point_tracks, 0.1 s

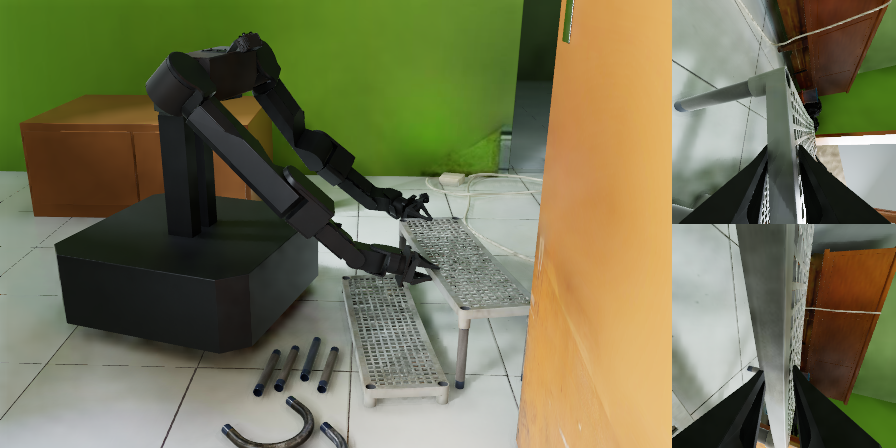R 264 132 1874, 96 23 18, 27 -92 -29, 29. L 299 -5 2244, 72 44 -54, -2 -76 -65, 33. Camera 972, 0 -94 -34
0: (391.8, 262.9, 1.853)
1: (430.7, 280.6, 1.881)
2: (436.4, 264.5, 1.867)
10: (400.0, 206.4, 2.308)
11: (429.0, 216.1, 2.226)
12: (427.8, 228.5, 2.261)

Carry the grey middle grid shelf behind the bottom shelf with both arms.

0: (390.7, 264.8, 1.852)
1: (430.2, 281.7, 1.877)
2: (434.8, 268.9, 1.866)
10: (399.6, 207.3, 2.306)
11: (428.5, 218.5, 2.228)
12: (427.5, 228.3, 2.255)
